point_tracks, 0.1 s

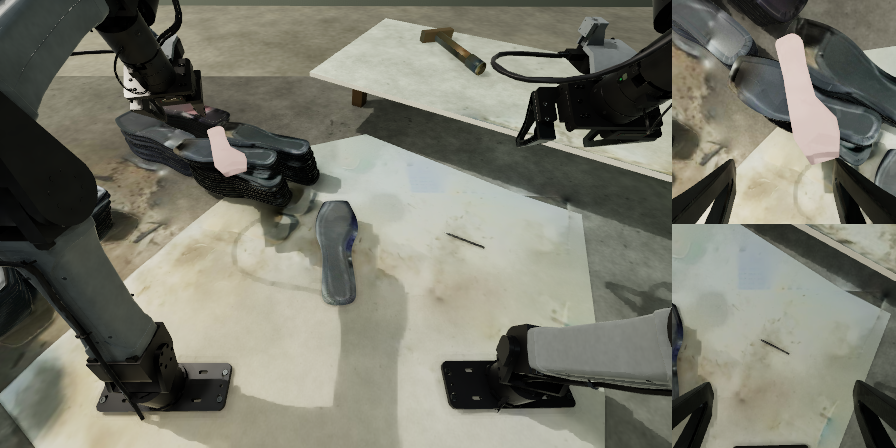R 323 -125 420, -1 20 98, 100 1 0, 98. L -291 -211 543, -7 26 96, 98 -16 12, 69. Camera 548, 0 -62 -79
0: (643.9, 82.8, 0.302)
1: (516.8, 138.0, 0.420)
2: (597.5, 138.8, 0.420)
10: (146.3, 61.1, 0.428)
11: (206.3, 109.5, 0.548)
12: (157.4, 115.0, 0.538)

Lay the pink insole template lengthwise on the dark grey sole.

10: (177.1, 64.9, 0.486)
11: (220.1, 106.8, 0.610)
12: (177.9, 114.0, 0.592)
